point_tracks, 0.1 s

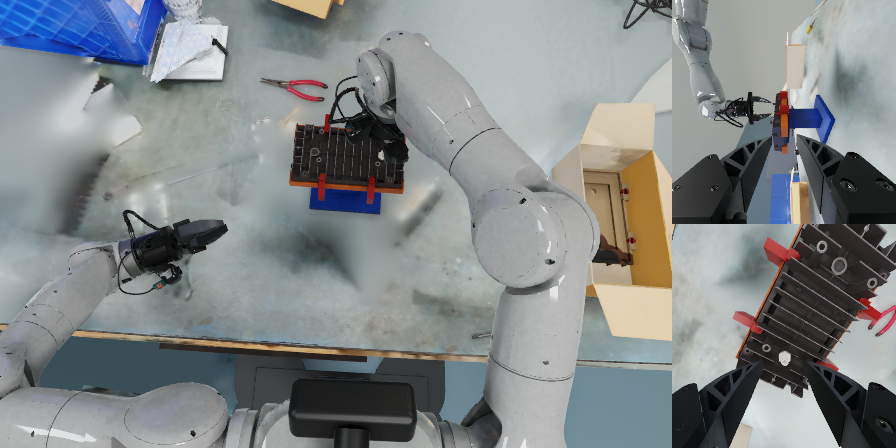R 97 -153 899, 1 30 95, -42 -86 28, 49. L -236 6 920, 94 -34 11, 0 31 95, 40. Camera 1038, 0 -31 -95
0: (390.8, 114.6, 0.785)
1: (392.7, 161.1, 0.890)
2: (376.9, 132.5, 0.909)
10: (161.8, 247.0, 0.907)
11: (223.2, 231.2, 0.948)
12: (215.9, 222.2, 0.892)

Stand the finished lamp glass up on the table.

0: (383.5, 112.1, 0.765)
1: (392.0, 158.4, 0.872)
2: (367.2, 126.0, 0.890)
10: (161.7, 247.0, 0.907)
11: (223.2, 231.2, 0.948)
12: (215.8, 222.1, 0.891)
